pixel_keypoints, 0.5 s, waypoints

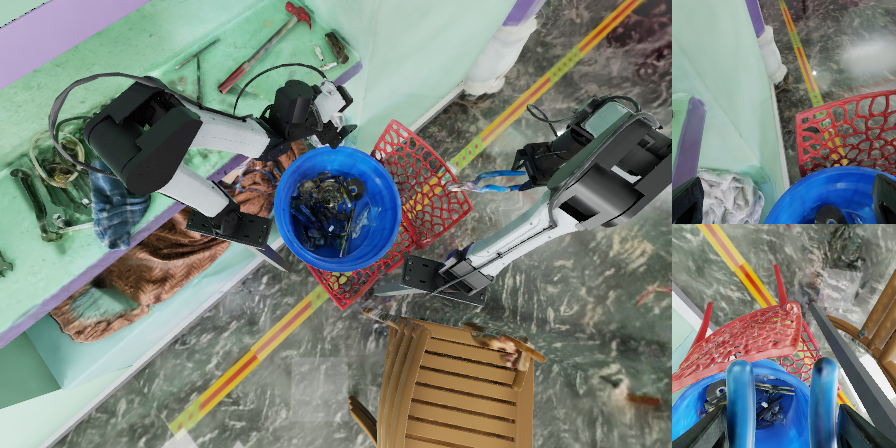R 492 -123 777, -8 31 95, 14 94 -30, 57. L 15 -279 730, 69 -44 57, 56 83 -5, 92. Camera 1136, 2 -26 -97

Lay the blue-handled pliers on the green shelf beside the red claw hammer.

R666328461636364460642382478 L502363412551379422523319434
